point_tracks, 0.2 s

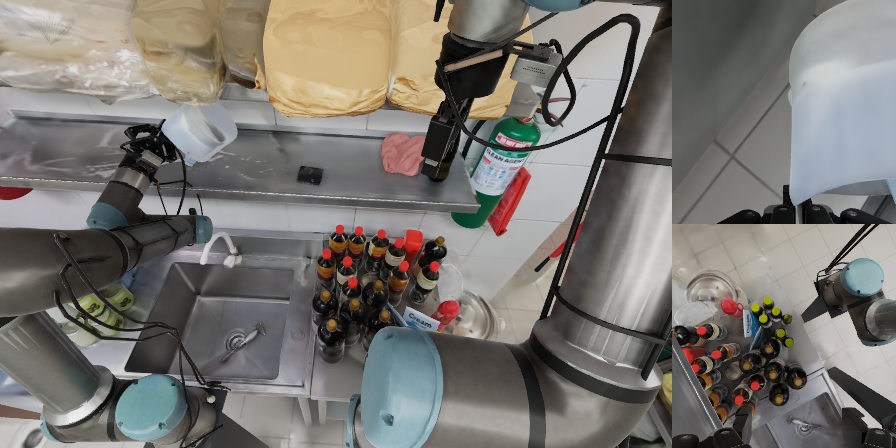R 156 -100 473, -3 65 76, -51 64 -57, 70. L -467 -267 830, 15 -87 47, 58 47 67, 6. Camera 1669, 3 -65 -76
0: (464.3, 81.1, 0.382)
1: (446.2, 144.7, 0.499)
2: (427.2, 175.3, 0.447)
10: (143.9, 159.3, 0.773)
11: (168.4, 128.6, 0.838)
12: (159.1, 122.0, 0.821)

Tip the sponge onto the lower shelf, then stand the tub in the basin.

0: (464.3, 81.1, 0.382)
1: (446.2, 144.8, 0.498)
2: (427.2, 175.2, 0.447)
10: (149.0, 168.0, 0.803)
11: (165.8, 133.6, 0.857)
12: (157.9, 130.4, 0.846)
